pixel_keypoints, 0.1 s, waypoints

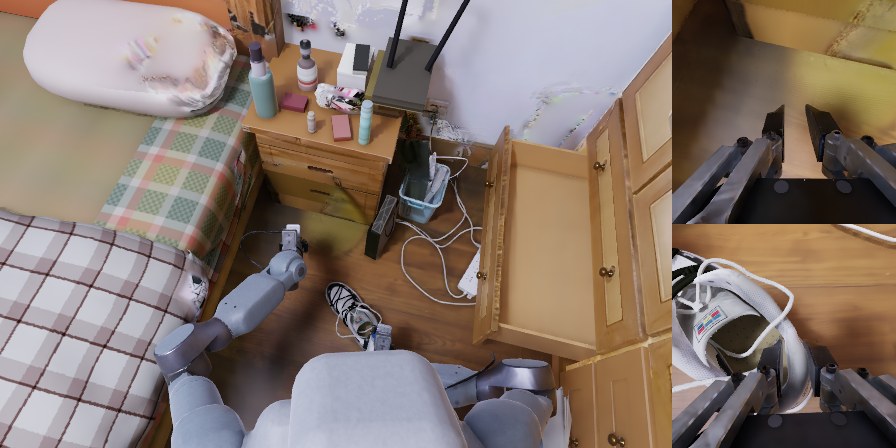R 140 356 1363, 11 -14 98, 98 18 -8, 20. L -136 49 1439, -1 -25 97, 100 0 1, 20. Camera 1448, 1 -47 -88

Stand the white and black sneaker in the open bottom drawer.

R545681456542657460549658461 L458537500469521500454521500
